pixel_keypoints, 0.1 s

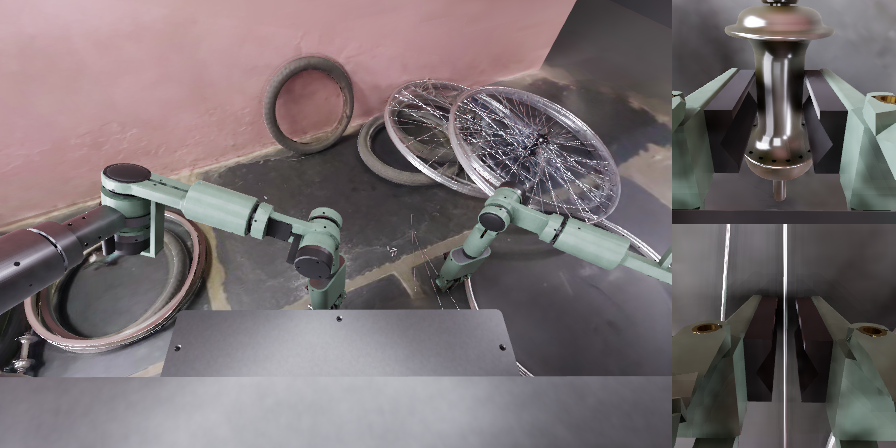R 319 175 916, 1 56 83, 94 -28 18, 9. L -15 224 771, 1 68 73, 54 -62 57, 23. Base. Camera 877, -1 -56 -83

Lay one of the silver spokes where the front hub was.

R623565503604596502616590503 L493599500496634491492643509 B500500500
